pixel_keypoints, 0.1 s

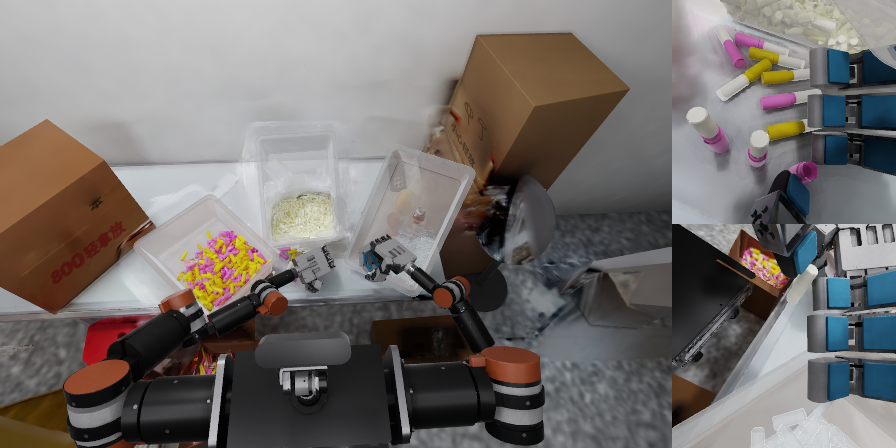R 108 176 1304, -37 73 57, 14 66 -74, 3, tips -98 -73 130, -86 -90 120, -54 -95 104, -29 -110 98. L -87 201 1460, -37 24 90, 49 -77 41, 11, tips -102 72 131, -87 97 123, -57 104 113, -31 116 104. Camera 1370, 1 -53 -84

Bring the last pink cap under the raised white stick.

R545539500529572497531575503t500500500i500500500m500500500r500500500 L489568498t500500500i500499500m500500500r500500500
